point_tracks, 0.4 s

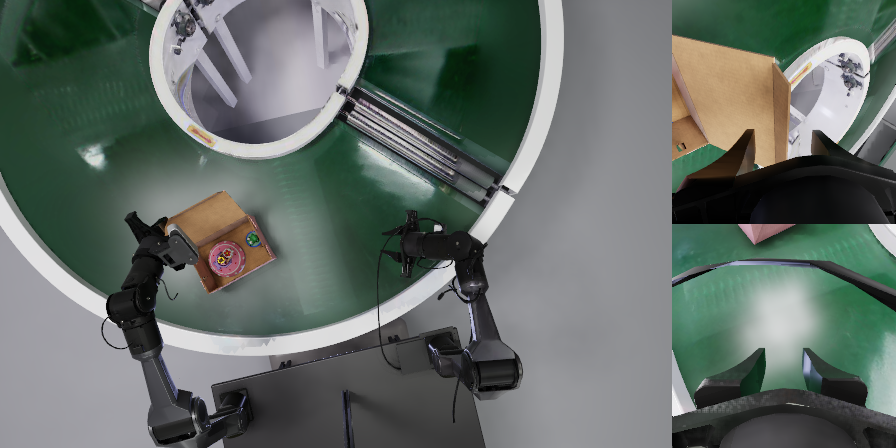R 131 48 1063, -67 -2 74, 9 -100 5, 37. L -371 14 922, 4 -66 75, -39 -70 -60, 44. Camera 1189, 1 -4 -100
0: (426.3, 245.8, 0.974)
1: (386.3, 254.0, 1.062)
2: (388.1, 231.8, 1.064)
10: (149.1, 270.8, 0.833)
11: (159.9, 220.3, 0.903)
12: (178.1, 240.3, 0.942)

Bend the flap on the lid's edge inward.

0: (426.3, 245.8, 0.975)
1: (386.3, 254.2, 1.062)
2: (388.1, 231.6, 1.065)
10: (150.2, 266.9, 0.841)
11: (160.4, 216.7, 0.910)
12: (178.7, 236.6, 0.949)
